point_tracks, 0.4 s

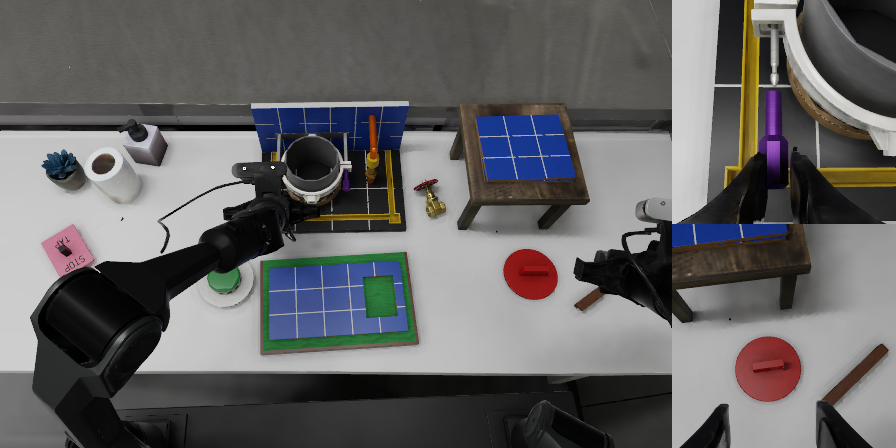R 359 47 602, 9 -20 98, 99 13 -6, 37. L -108 -35 866, -1 -19 98, 100 -2 1, 12. Camera 849, 0 -42 -91
0: (677.9, 294.0, 0.485)
1: (596.8, 258.1, 0.603)
2: (642.7, 264.2, 0.600)
10: (268.1, 216.2, 0.748)
11: (285.4, 204.6, 0.866)
12: (267.6, 205.0, 0.865)

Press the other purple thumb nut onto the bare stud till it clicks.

0: (678.1, 293.8, 0.485)
1: (596.9, 257.9, 0.603)
2: (643.1, 264.0, 0.600)
10: (267.9, 212.6, 0.749)
11: (282.0, 201.6, 0.867)
12: (271.0, 201.8, 0.867)
